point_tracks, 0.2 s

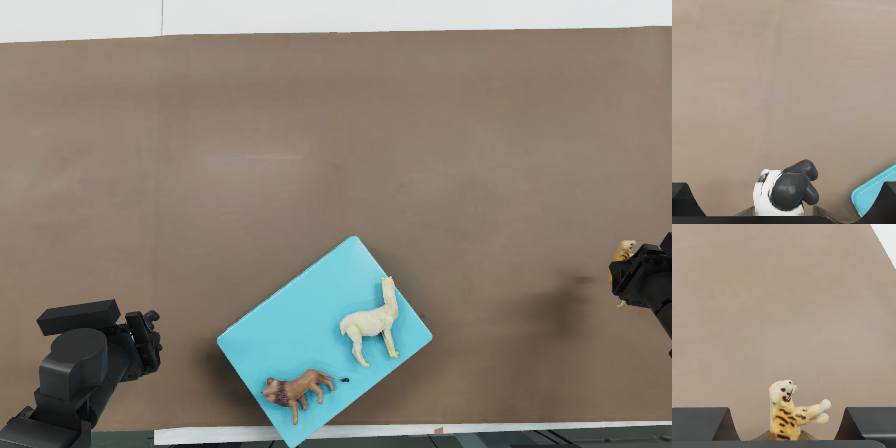R 494 79 749, 12 -56 82, 99 16 -3, 23. L -323 195 715, -6 -40 91, 99 -15 0, 46. Camera 865, -1 -14 -99
0: (655.1, 321.4, 0.651)
1: (608.7, 267.8, 0.750)
2: (633.7, 271.9, 0.749)
10: (110.2, 397.7, 0.605)
11: (160.4, 339.0, 0.715)
12: (120.7, 344.8, 0.715)

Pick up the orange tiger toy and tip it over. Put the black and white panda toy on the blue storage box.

0: (653.5, 329.8, 0.637)
1: (610.5, 271.9, 0.732)
2: (622.7, 272.5, 0.731)
10: (130.2, 396.4, 0.606)
11: (164.5, 341.0, 0.717)
12: (151.1, 342.8, 0.717)
